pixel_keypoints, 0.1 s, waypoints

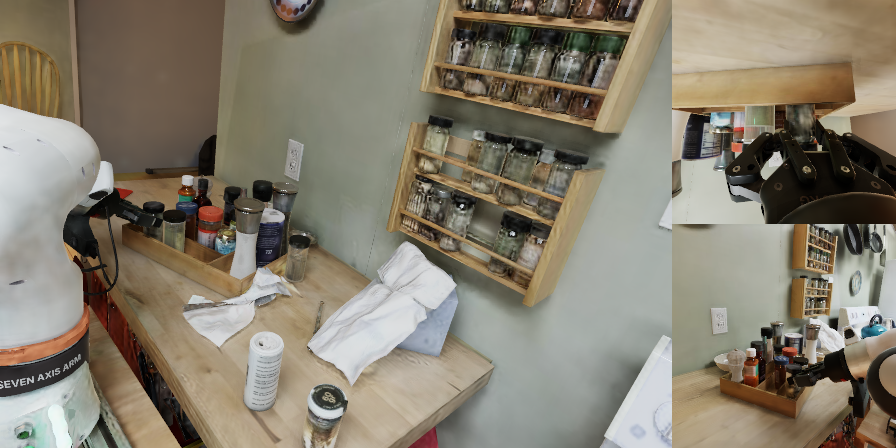R -433 -12 994, 41 27 87, -79 -37 49, 40. Camera 520, 18 -91 -37

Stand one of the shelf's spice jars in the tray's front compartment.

R272469501325500498308485503
